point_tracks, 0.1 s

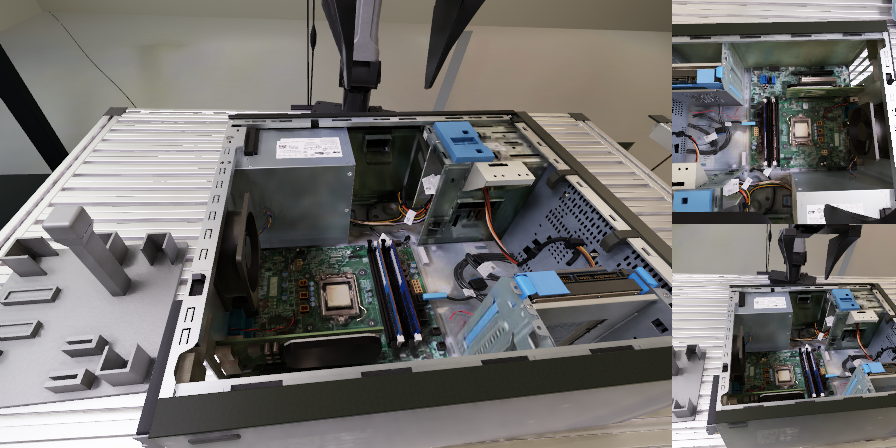R 49 -139 293, 0 96 30, -100 3 -9, 74. Camera 382, 5 -69 -73
0: (395.7, -86.3, 0.258)
1: (438.0, 75.0, 0.297)
2: (338.9, 74.1, 0.289)

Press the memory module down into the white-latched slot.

0: (395.8, -80.6, 0.258)
1: (437.0, 79.8, 0.299)
2: (338.7, 78.6, 0.291)
